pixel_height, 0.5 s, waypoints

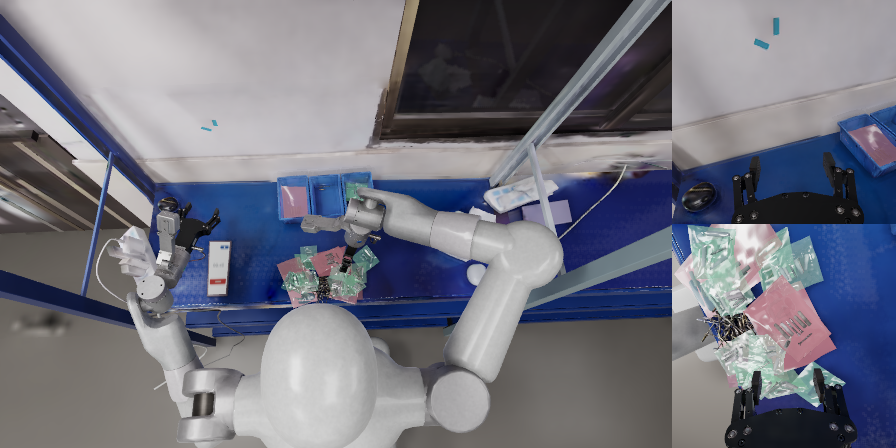R 28 1084 319, -15 98 -12, 24 15 96, 58. L -358 966 414, 20 27 94, 98 1 -21, 71. Camera 1163, 0 93 36, 100 0 0

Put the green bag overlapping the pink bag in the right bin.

R345267076497503499501
